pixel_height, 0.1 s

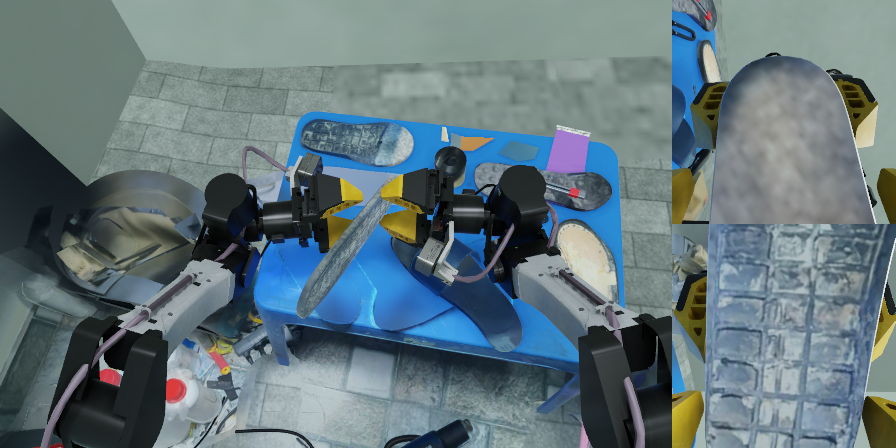R 30 659 322, -99 -1 11, 1 -100 3, 82. L -19 658 316, 100 1 8, 1 -100 2, 93. Camera 1030, -7 91 41, 100 7 0

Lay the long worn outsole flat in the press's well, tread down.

R389209372500500500494 L366219374500503500501
